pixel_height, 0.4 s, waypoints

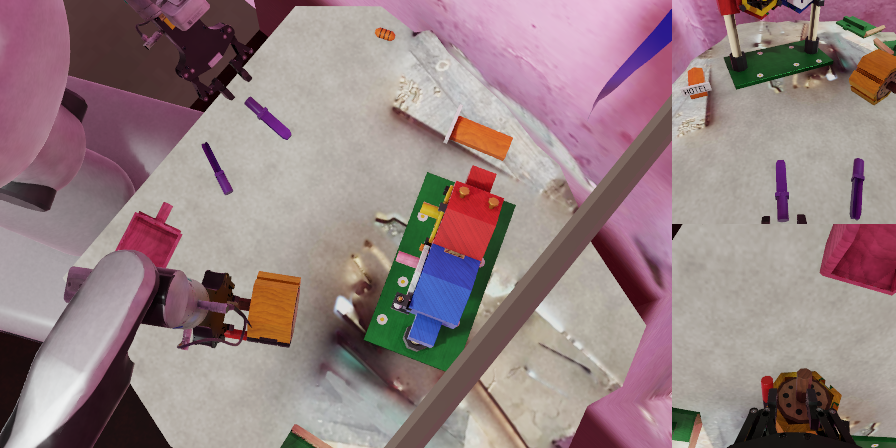R -135 1273 118, 23 97 3, 17 -7 98, 28. L -134 1296 420, 59 62 -52, -67 3 -74, 26. Camera 1343, 0 98 18, 100 0 0

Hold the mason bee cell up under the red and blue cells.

R224301072494500495501 L233081048500500500501
